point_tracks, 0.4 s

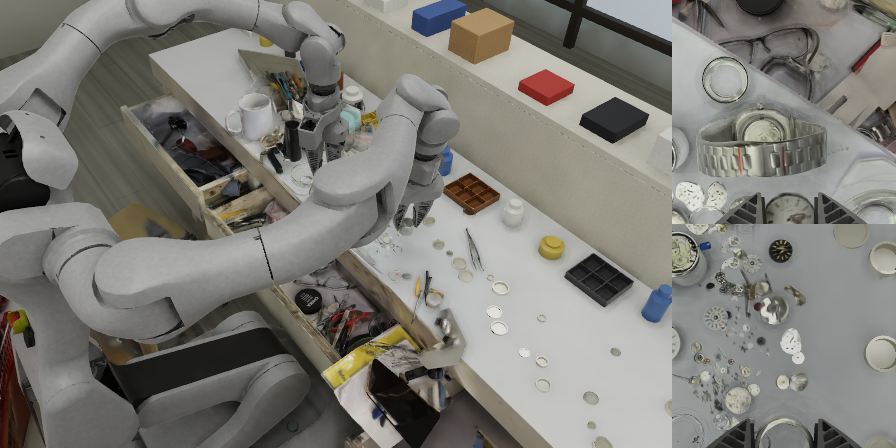R 153 -4 1334, -4 56 83, 98 -16 15, 32. L -25 -112 1458, 1 72 70, -93 -26 27, 27. Camera 999, 0 -72 -70
0: (414.7, 188.6, 1.235)
1: (395.0, 223.9, 1.330)
2: (418.2, 220.1, 1.338)
10: (324.2, 135.3, 1.375)
11: (316.2, 174.4, 1.465)
12: (334.5, 179.0, 1.452)

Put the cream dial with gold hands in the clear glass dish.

0: (405.3, 191.7, 1.226)
1: (389.0, 226.7, 1.322)
2: (406.7, 223.7, 1.329)
10: (321.9, 133.3, 1.379)
11: (314.9, 172.4, 1.469)
12: (331.0, 175.7, 1.460)
